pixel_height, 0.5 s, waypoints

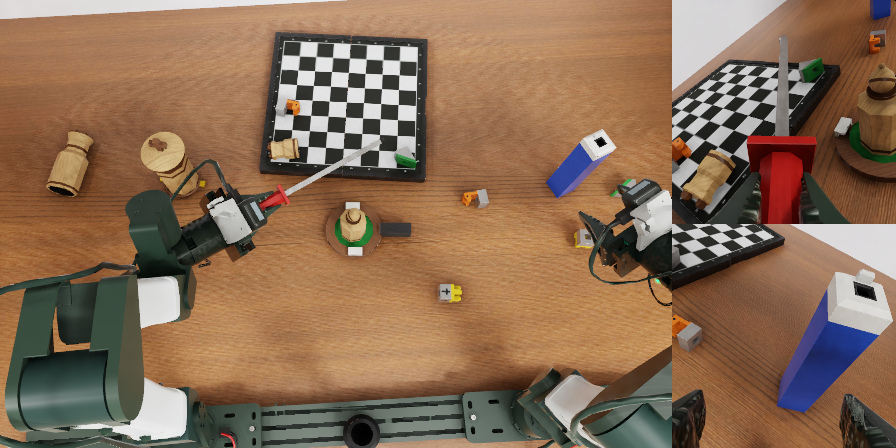R 372 753 287, -42 40 82, 82 -22 53, 63. L -111 788 308, 79 24 57, 49 31 -81, 20. Camera 895, -1 94 33, 100 1 0

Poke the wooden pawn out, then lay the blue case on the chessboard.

R619192146518511538501 L270202107500500500480
